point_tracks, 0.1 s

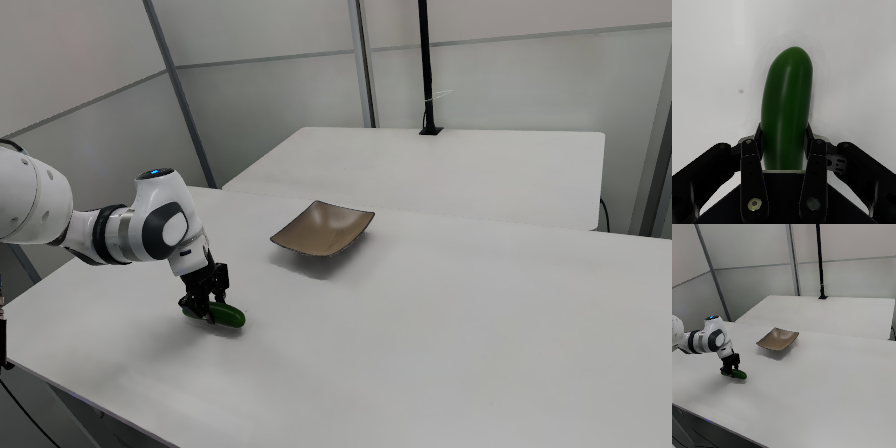R -269 199 987, 18 83 52, -40 55 -74, 43. Camera 677, -18 -83 -53
0: (198.1, 270.9, 0.925)
1: (224.6, 303.0, 1.011)
2: (207.7, 322.5, 0.964)

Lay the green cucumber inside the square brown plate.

0: (191.9, 246.1, 0.896)
1: (214.1, 286.9, 0.968)
2: (207.7, 293.9, 0.951)
